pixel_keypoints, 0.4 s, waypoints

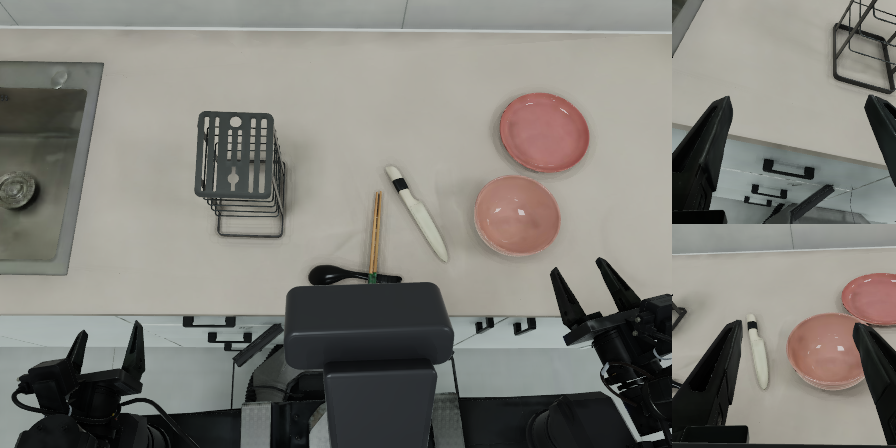R 315 64 698, -27 -85 45, 95 -16 27, 62. L -312 155 750, -5 -79 61, 97 -19 -17, 77. Camera 939, 1 -33 -94

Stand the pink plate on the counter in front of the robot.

R789598525730485557756494555 L263761514316636532272671551
